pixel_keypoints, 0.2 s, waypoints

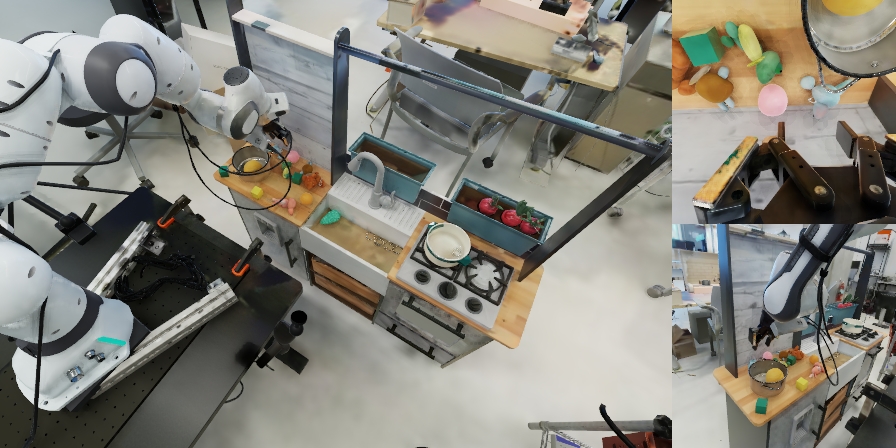R -197 -297 1167, 17 24 95, -84 -47 27, 58. Camera 926, 0 -53 -85

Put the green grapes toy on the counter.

R432353454454391456433376459
